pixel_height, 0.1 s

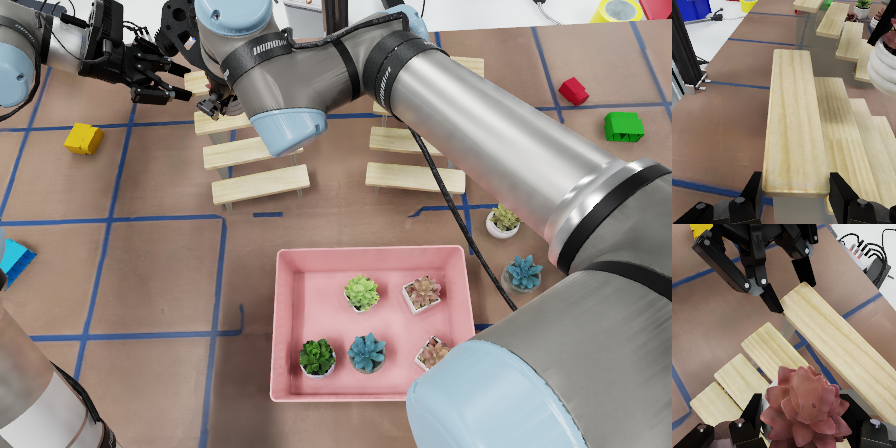R -204 572 499, -29 88 37, 54 -17 82, 59. L -309 625 574, 76 64 14, 19 0 -98, 51. Camera 802, -4 91 41, 100 4 0

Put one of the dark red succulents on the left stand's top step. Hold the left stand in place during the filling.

R213068233502521502460 L186084177500500500460
